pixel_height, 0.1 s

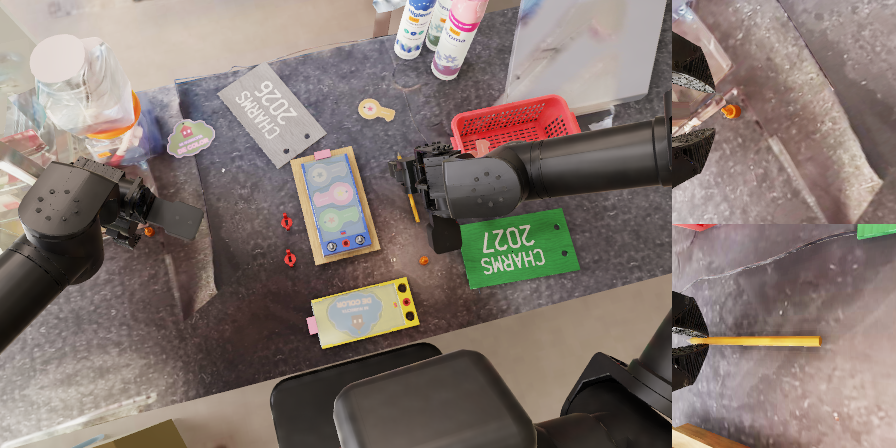R 129 906 362, -12 88 45, -97 -1 -25, 6. L -351 874 232, -18 98 6, -30 0 -95, 35. Camera 931, 0 97 26, 100 0 0

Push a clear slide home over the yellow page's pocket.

R402166015500499499494 L141225058500500500499
